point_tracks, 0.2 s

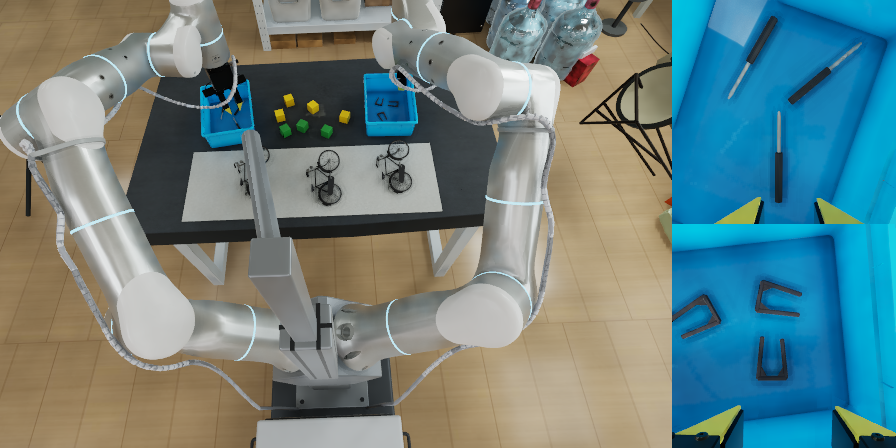R 223 -476 1254, 1 44 90, 14 -89 44, 41. L -337 -382 1222, 3 43 90, 88 -44 18, 21. Camera 1000, -2 -45 -89
0: (407.8, 52.7, 1.146)
1: (401.5, 89.8, 1.240)
2: (402.7, 76.7, 1.267)
10: (222.5, 79.7, 1.114)
11: (239.4, 105.8, 1.226)
12: (227.8, 110.6, 1.218)

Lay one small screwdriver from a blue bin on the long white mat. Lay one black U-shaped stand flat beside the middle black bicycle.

0: (402.3, 68.0, 1.192)
1: (397.3, 103.2, 1.285)
2: (398.1, 90.2, 1.313)
10: (225.0, 93.2, 1.162)
11: (240.9, 117.7, 1.273)
12: (229.7, 122.3, 1.265)
